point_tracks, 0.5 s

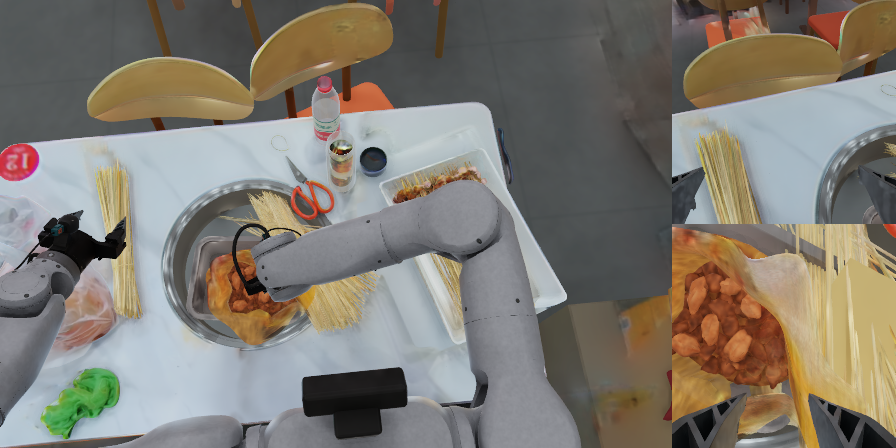R -110 109 1210, -9 16 98, 91 -39 14, 32. L -440 -7 1133, 13 -55 82, 99 15 -5, 83. Camera 1285, -1 -35 -94
0: (280.9, 273.6, 1.092)
1: (269.2, 283.7, 1.206)
2: (293.1, 273.1, 1.214)
10: (71.2, 258.2, 1.035)
11: (128.9, 224.2, 1.131)
12: (76.2, 215.9, 1.136)

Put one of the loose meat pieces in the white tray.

0: (245.5, 285.3, 1.119)
1: (236.4, 294.1, 1.233)
2: (260.5, 283.3, 1.241)
